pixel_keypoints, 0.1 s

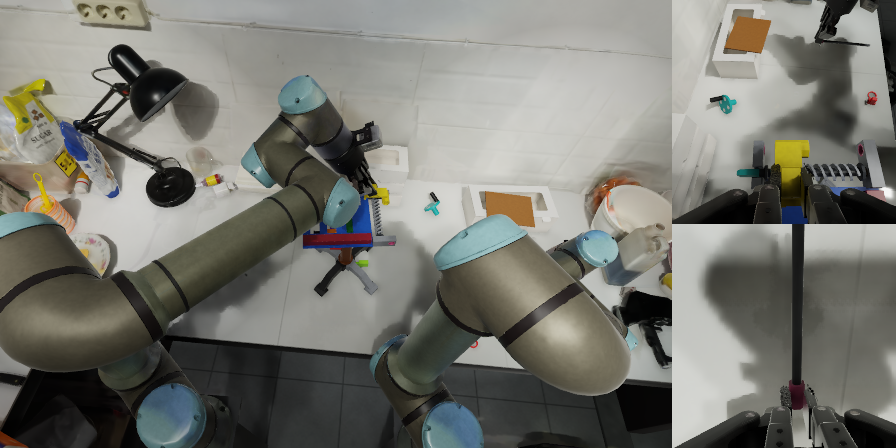R 531 144 1096, 0 31 95, -100 -8 3, 12. L 80 -82 914, 47 45 76, 4 85 -53, 17. Camera 1053, 2 -56 -83

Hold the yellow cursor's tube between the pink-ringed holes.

R712564500694578500687577500 L512405501535455505535445496
